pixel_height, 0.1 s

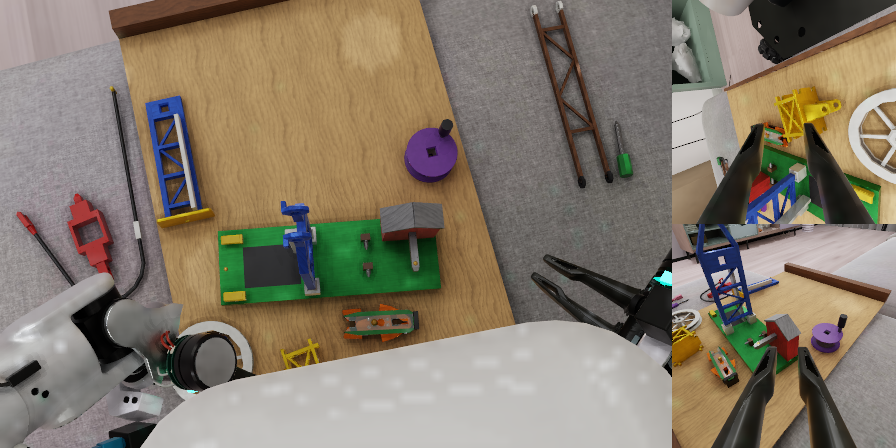R 188 628 83, -78 25 57, 59 0 81, 14. L -82 664 -13, 66 70 -26, -73 69 1, 26. Camera 781, 0 98 20, 100 0 0

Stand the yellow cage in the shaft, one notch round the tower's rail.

R549274152500500500499 L247386112512514505501
